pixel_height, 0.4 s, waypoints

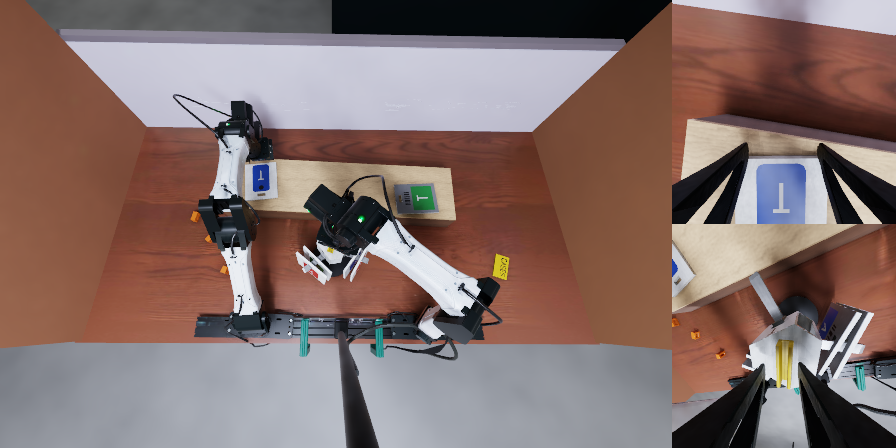R 5 659 192, -18 97 14, 92 22 -34, 35. L -256 785 536, -3 93 36, 99 -1 11, 70. Camera 896, 1 94 34, 100 -1 0

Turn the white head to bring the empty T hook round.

R335243229498501497501 L260155112500500500501
